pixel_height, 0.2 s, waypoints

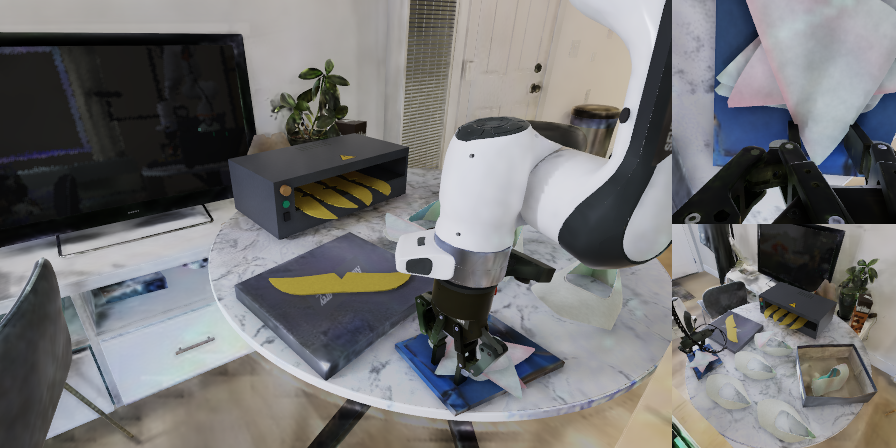R 158 423 377, 0 100 0, 53 0 -85, 39. Camera 445, -1 45 89, 100 2 0

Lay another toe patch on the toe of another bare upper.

R451364032500500500479
